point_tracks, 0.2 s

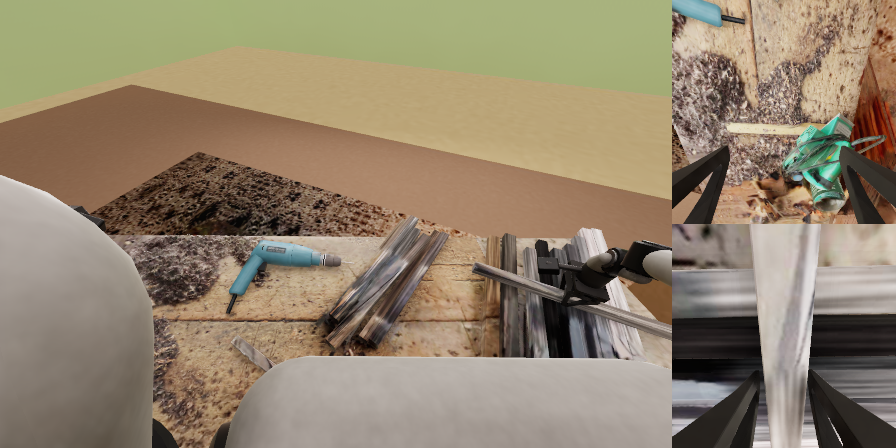R 622 199 684, 0 71 70, 43 -63 64, 38. L -411 70 379, -1 71 71, -2 71 -71, 89. Base. Camera 665, 0 -71 -70
0: (598.6, 272.0, 0.600)
1: (567.8, 306.8, 0.665)
2: (564.5, 289.1, 0.703)
10: (-16.6, 211.2, 0.294)
11: (29.7, 304.7, 0.340)
12: (87.6, 243.2, 0.417)
base: (0.000, 0.000, 0.000)

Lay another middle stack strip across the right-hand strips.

0: (598.4, 273.4, 0.599)
1: (567.5, 308.4, 0.663)
2: (564.0, 290.5, 0.701)
10: (-16.5, 211.2, 0.294)
11: (29.5, 305.0, 0.340)
12: (87.9, 243.1, 0.417)
